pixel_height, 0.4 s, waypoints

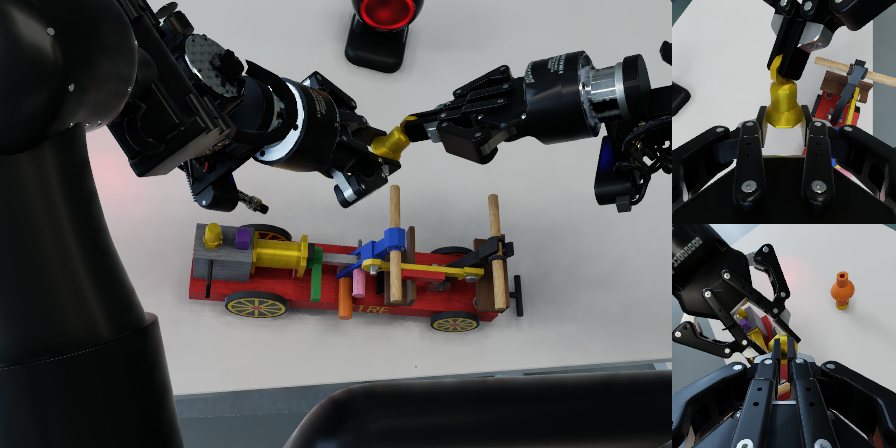R 184 619 400, -75 65 12, 39 30 87, 8. L 155 661 393, 72 64 25, 33 -1 -94, 34. Camera 883, 15 89 42, 99 -16 0

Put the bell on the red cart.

R431125271500500500510 L381153221500500500467
